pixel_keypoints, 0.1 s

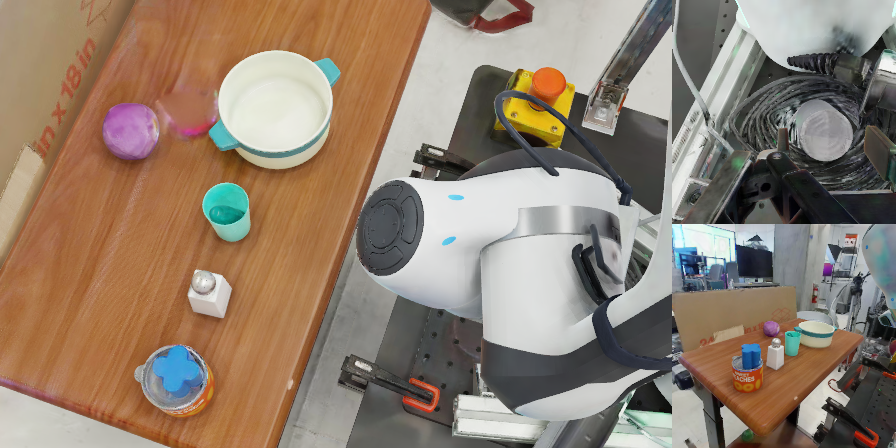R 249 86 844, 62 25 74, -25 96 -11, 59. Camera 870, 0 -34 -94

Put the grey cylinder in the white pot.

R702603527759584525744688525
